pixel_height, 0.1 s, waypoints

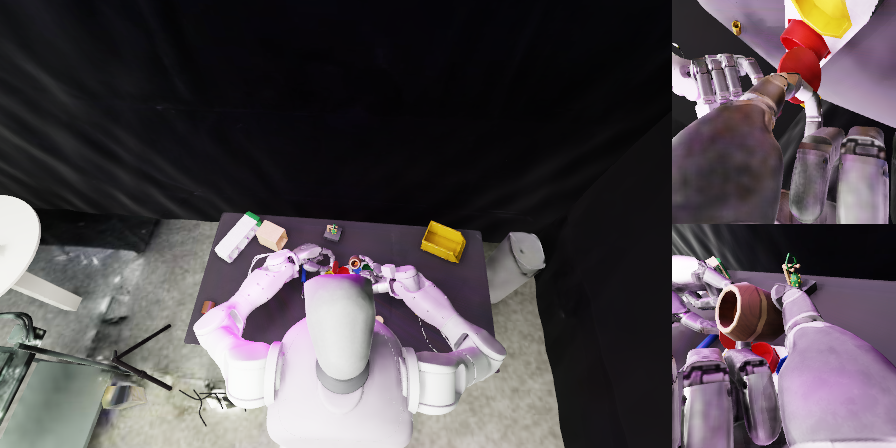R 66 1232 535, -66 -13 74, 69 -50 53, 44, tips -48 -70 200, -47 -128 201, -25 -78 97, -4 -80 91, 14 -85 82. L -33 1282 545, 73 65 -23, 30 1 95, 12, tips -39 91 189, -40 113 191, -22 83 95, -3 85 90, 15 90 78. Camera 1357, -1 87 50, 100 1 0

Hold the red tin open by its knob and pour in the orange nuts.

R349261114513485475486t500500500i500500500l500500500 L331265075500500500493
